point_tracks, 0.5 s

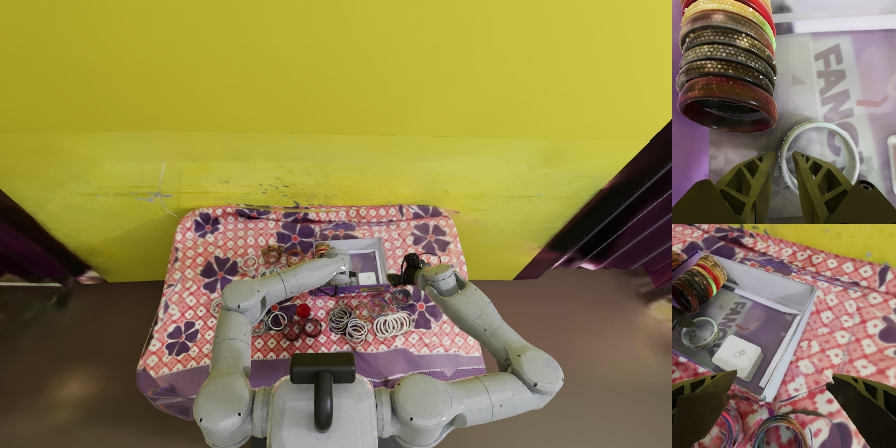R 224 169 1271, -34 -4 94, 87 -39 30, 79. L -7 212 1374, -4 31 95, 100 0 4, 13. Camera 1279, 3 -56 -83
0: (418.1, 277.6, 1.158)
1: (387.7, 277.5, 1.256)
2: (410.4, 265.7, 1.286)
10: (335.3, 273.6, 1.260)
11: (338.5, 279.1, 1.375)
12: (329.9, 279.2, 1.374)

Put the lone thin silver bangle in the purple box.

0: (418.1, 277.7, 1.158)
1: (387.7, 277.6, 1.256)
2: (410.4, 265.7, 1.286)
10: (335.0, 266.6, 1.201)
11: (338.4, 273.1, 1.316)
12: (329.4, 273.1, 1.314)
